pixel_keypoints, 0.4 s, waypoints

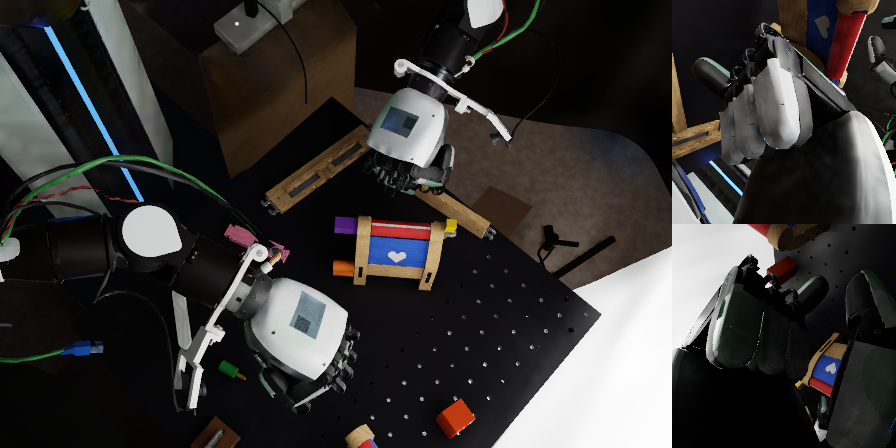R -42 168 792, 18 33 93, -90 -31 29, 16, tips 38 93 69, 39 52 73, 23 75 4, 40 72 -8, 55 70 -19. L 113 -65 975, 1 41 91, -61 73 -31, 22, tips 18 -97 81, 18 -47 81, 14 -73 18, 31 -73 7, 48 -74 -3. Camera 913, 0 -41 -91

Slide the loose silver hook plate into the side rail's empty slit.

R422686553437777523406750523t500499500i500500500m500500500 L591362500574444501590416499t500500500i500499500m500500500
